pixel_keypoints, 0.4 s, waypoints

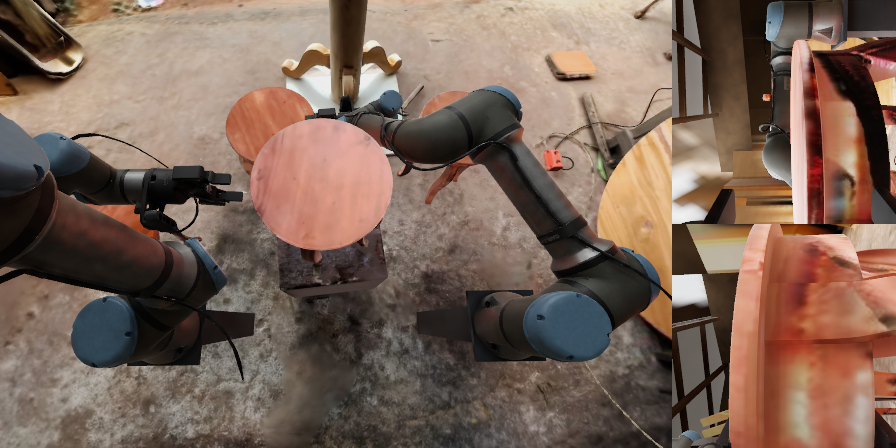R -104 -343 1095, -99 10 -11, -7 32 95, 75. L -207 -74 658, 100 3 1, -2 29 96, 87. Camera 1428, 0 -29 -96

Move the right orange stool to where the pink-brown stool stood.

R500355517467352536468365499 L345445499409462504395430495
